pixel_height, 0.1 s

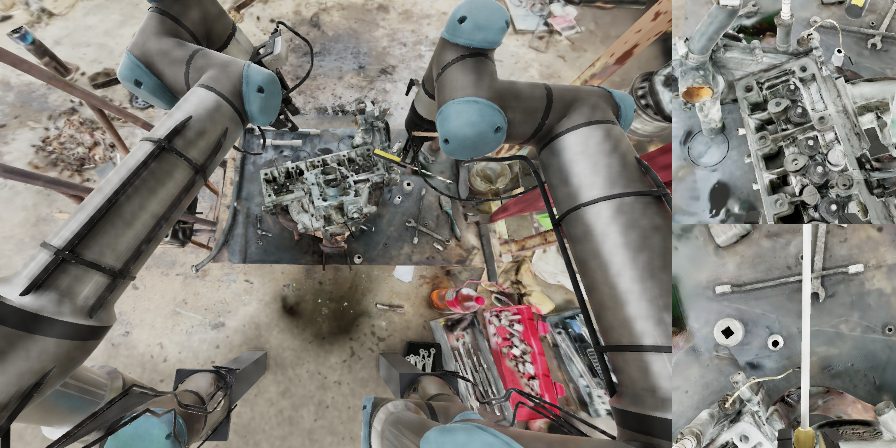R 177 531 338, -3 100 -2, -39 -3 -92, 18. L -95 501 428, 45 89 -1, -1 0 -100, 44. Camera 792, 2 95 31, 100 -2 0

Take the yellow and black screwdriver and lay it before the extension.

R385143301501475499483 L301118332500500497501
